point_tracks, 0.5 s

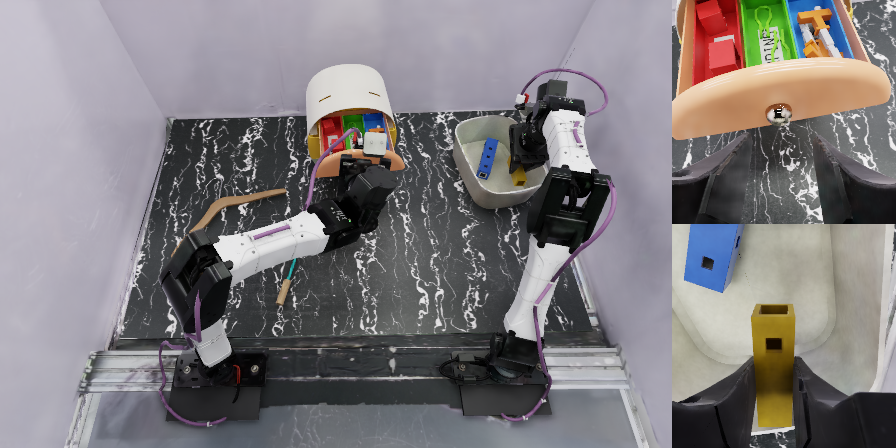R 468 -146 1057, 4 18 98, 100 1 -4, 24. L 55 -111 896, 5 -70 71, 100 8 1, 47. Camera 951, -3 -50 -86
0: (537.6, 150.5, 0.939)
1: (508.3, 167.3, 1.058)
2: (525.9, 167.3, 1.056)
10: (360.9, 210.2, 0.810)
11: (376.4, 174.6, 0.896)
12: (346.0, 172.1, 0.896)

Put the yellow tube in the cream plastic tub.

0: (530.7, 160.1, 0.982)
1: (507.3, 172.1, 1.101)
2: (514.9, 172.0, 1.101)
10: (365.4, 215.1, 0.823)
11: (376.4, 176.2, 0.906)
12: (345.8, 176.9, 0.905)
